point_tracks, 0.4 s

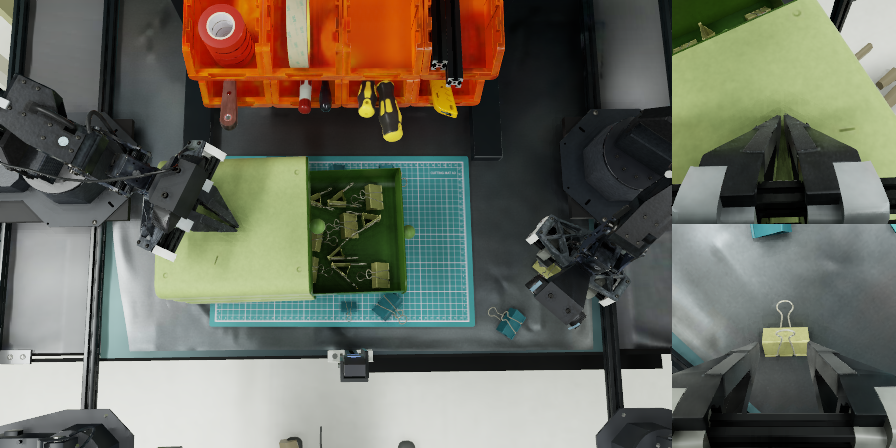R 355 76 951, -11 30 95, -74 -66 12, 34. L -142 1 783, 68 41 61, -40 90 -17, 0. Camera 1008, 0 -18 -98
0: (592.9, 252.2, 0.837)
1: (567.4, 281.8, 0.948)
2: (541.2, 259.5, 0.954)
10: (152.4, 184.2, 0.710)
11: (227.0, 231.7, 0.782)
12: (233.4, 218.3, 0.785)

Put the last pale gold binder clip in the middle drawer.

0: (582.1, 256.0, 0.856)
1: (558.0, 284.1, 0.966)
2: (533.3, 263.7, 0.973)
10: (153.6, 185.0, 0.717)
11: (226.1, 231.5, 0.791)
12: (232.5, 218.3, 0.795)
